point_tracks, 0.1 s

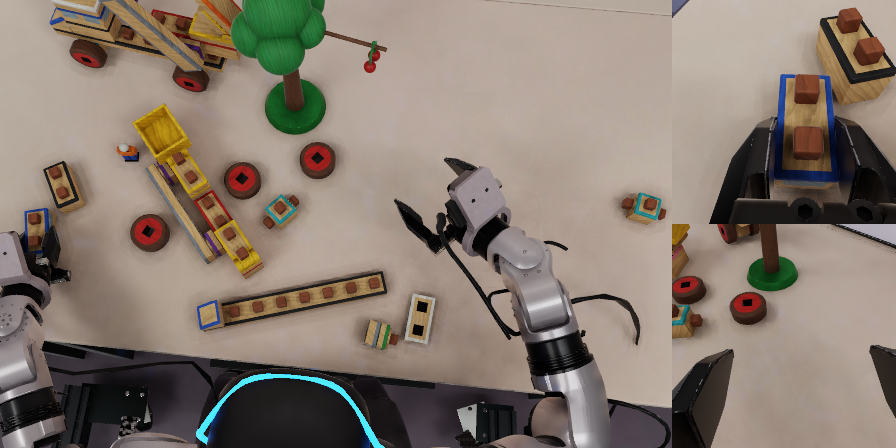R 115 -50 852, -59 -58 56, 77 -62 17, 80. L -410 14 918, -14 -70 70, 98 -17 3, 31. Camera 917, 0 -27 -96
0: (494.2, 240.5, 0.786)
1: (396.4, 208.8, 0.844)
2: (454.9, 161.0, 0.861)
10: (21.1, 302.7, 0.834)
11: (56.0, 231.2, 0.919)
12: (18.5, 237.6, 0.917)

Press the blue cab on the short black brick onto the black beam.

0: (494.1, 240.6, 0.786)
1: (396.0, 209.2, 0.844)
2: (454.8, 160.9, 0.861)
10: (22.3, 295.5, 0.821)
11: (42.6, 225.4, 0.905)
12: (27.7, 228.2, 0.904)
